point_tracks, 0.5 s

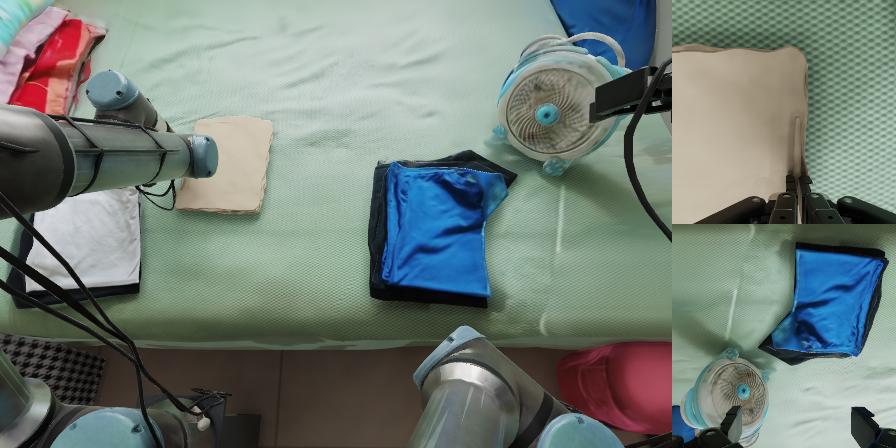R 340 -126 430, 2 -2 100, -100 -1 2, 88. L -380 -144 942, 3 28 96, -100 -2 3, 5. Camera 802, -3 -44 -90
0: (744.5, 74.1, 0.310)
1: (679.9, 113.9, 0.429)
2: (584.8, 113.8, 0.431)
10: (162.0, 143.4, 0.826)
11: (179.6, 166.4, 0.942)
12: (189.5, 166.6, 0.941)

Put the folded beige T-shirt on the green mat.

10: (170.7, 129.3, 0.845)
11: (188.0, 153.7, 0.961)
12: (195.7, 153.9, 0.960)
